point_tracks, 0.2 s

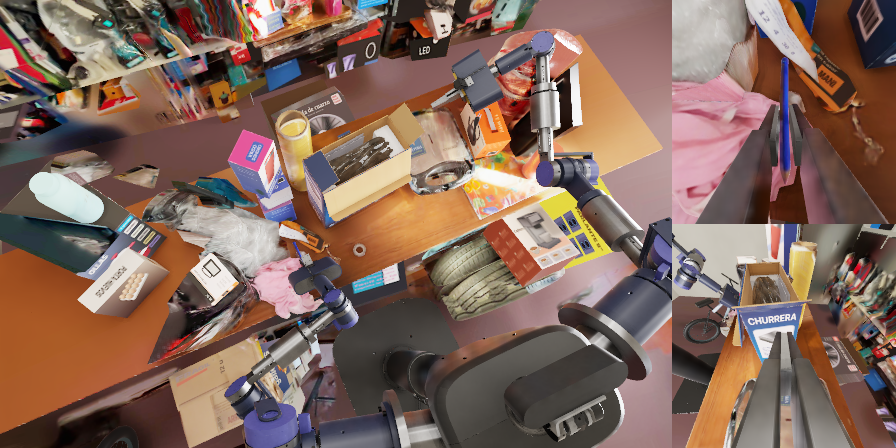R 296 -352 1215, -82 42 39, -34 -90 27, 0. L -112 131 1424, -35 -25 91, 89 -40 23, 9. Camera 1472, 0 -29 -96
0: (475.0, 82.2, 1.168)
1: (437.8, 107.6, 1.212)
2: (435.0, 102.0, 1.217)
10: (313.8, 274.1, 1.315)
11: (307.3, 260.0, 1.427)
12: (299.8, 263.5, 1.421)

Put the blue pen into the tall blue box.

0: (475.0, 82.1, 1.168)
1: (437.7, 107.5, 1.212)
2: (435.0, 101.9, 1.217)
10: (315.9, 278.0, 1.291)
11: (307.9, 263.8, 1.401)
12: (302.6, 266.3, 1.397)
